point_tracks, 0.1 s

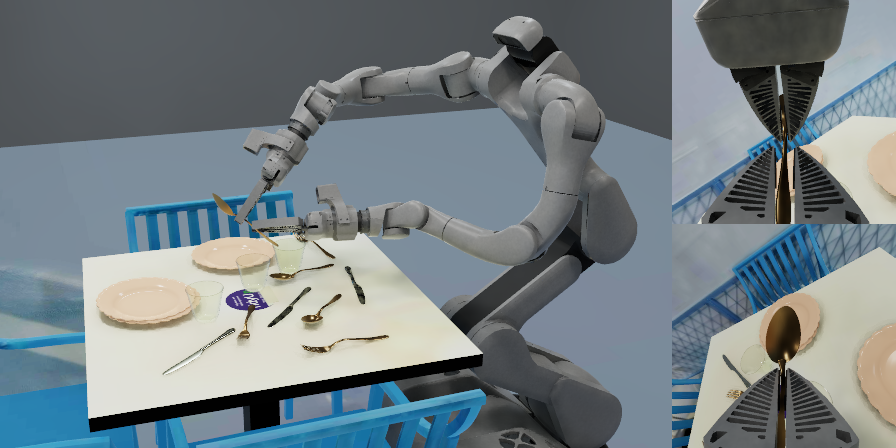R -227 -16 1896, -53 83 -18, -12 13 98, 7. L -187 6 1897, -99 5 -15, -14 20 97, 23. Camera 822, 0 -94 -34
0: (268.3, 176.4, 1.917)
1: (240.9, 216.6, 1.883)
2: (240.9, 218.2, 1.909)
10: (307.7, 223.9, 1.916)
11: (257.5, 228.1, 1.918)
12: (258.4, 224.5, 1.877)

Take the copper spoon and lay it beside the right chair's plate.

0: (269.1, 176.8, 1.917)
1: (242.0, 217.5, 1.885)
2: (241.9, 218.6, 1.905)
10: (307.8, 223.7, 1.916)
11: (257.5, 228.1, 1.921)
12: (258.5, 224.0, 1.873)
